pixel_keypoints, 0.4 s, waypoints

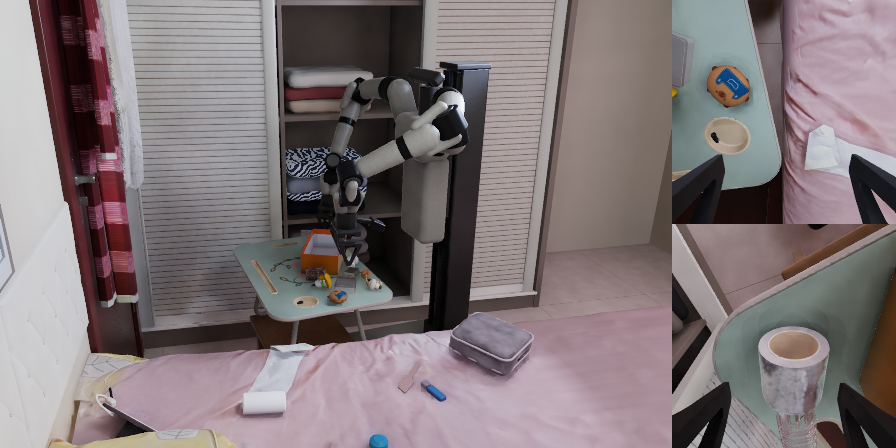R -39 12 2291, -10 93 35, -12 34 -93, 67. L 27 91 1699, -1 94 34, 21 33 -92, 79. Camera 851, 0 -94 -34

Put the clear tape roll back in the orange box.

R493470503491508505488521500 L510488500513559498506537502
